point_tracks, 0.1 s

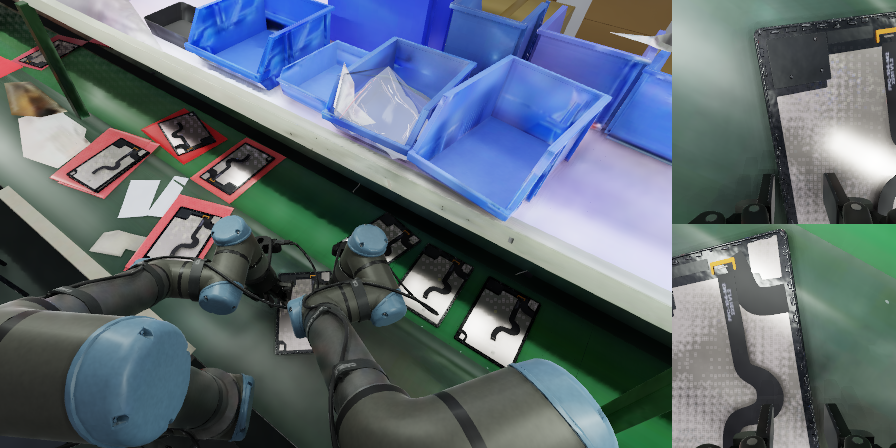R -9 216 1025, -23 59 78, 97 22 13, 36. L -153 208 1038, 23 62 75, 97 -7 -23, 35. Camera 975, 0 -62 -78
0: (344.0, 285.3, 0.931)
1: (322.1, 304.5, 1.021)
2: (343.0, 308.6, 1.028)
10: (261.4, 279.4, 0.947)
11: (288.1, 302.3, 1.031)
12: (268.5, 302.8, 1.044)

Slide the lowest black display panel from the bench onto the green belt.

0: (343.6, 283.4, 0.935)
1: (321.8, 303.8, 1.022)
2: (342.5, 306.9, 1.031)
10: (261.7, 281.6, 0.944)
11: (288.5, 303.5, 1.030)
12: (268.7, 305.0, 1.041)
